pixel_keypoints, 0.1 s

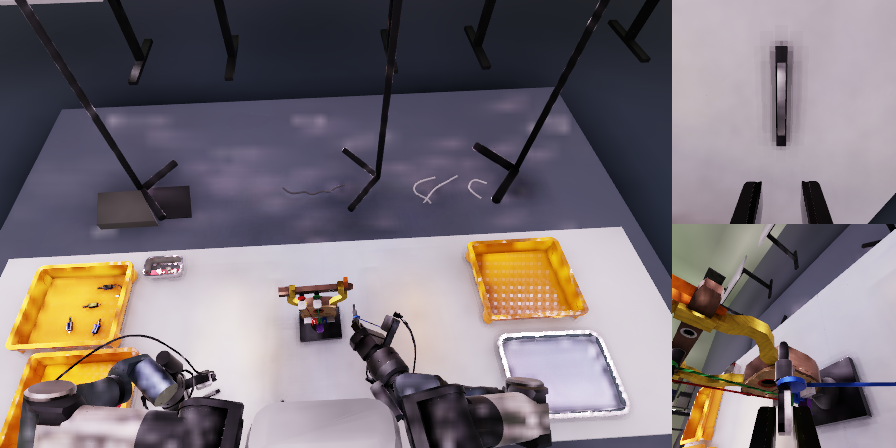R 60 290 1134, -45 -50 74, 64 39 66, 8. L -443 513 1161, 2 57 82, 44 73 -52, 21. Camera 1317, -1 -57 -82

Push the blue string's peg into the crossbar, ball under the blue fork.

R537707462511655456514658453 L335747500351773498348749502
